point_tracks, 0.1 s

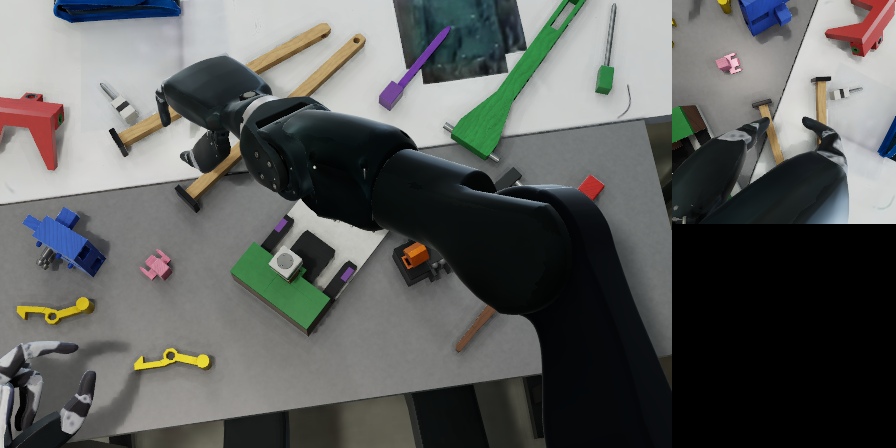R -167 -88 967, -34 35 87, -48 -86 16, 35, tips 20 90 173, 21 144 191, 2 93 123, -16 98 125, -34 101 121. L -237 129 858, 83 -52 22, -44 -84 -32, 23, tips 12 93 169, 14 137 180, 20 94 118, 37 92 111, 53 94 119. Camera 1018, 0 -27 -96
0: (201.8, 84.5, 0.863)
1: (188.8, 162.1, 0.963)
2: (165.0, 117.7, 0.972)
3: (0.020, 0.090, 0.173)
4: (0.021, 0.144, 0.191)
5: (0.002, 0.093, 0.123)
6: (-0.016, 0.098, 0.125)
7: (-0.034, 0.101, 0.121)
10: (-37.6, 436.0, 0.831)
11: (68.6, 344.2, 0.851)
12: (93.0, 380.9, 0.865)
13: (0.012, 0.093, 0.169)
14: (0.014, 0.137, 0.180)
15: (0.020, 0.094, 0.118)
16: (0.037, 0.092, 0.111)
17: (0.053, 0.094, 0.119)

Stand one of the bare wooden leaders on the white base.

0: (212.9, 83.1, 0.888)
1: (216.3, 158.3, 0.993)
2: (189.7, 113.5, 1.004)
3: (0.020, 0.091, 0.173)
4: (0.021, 0.143, 0.190)
10: (-37.5, 436.0, 0.831)
11: (67.7, 342.6, 0.851)
12: (94.1, 382.3, 0.866)
14: (0.014, 0.136, 0.180)
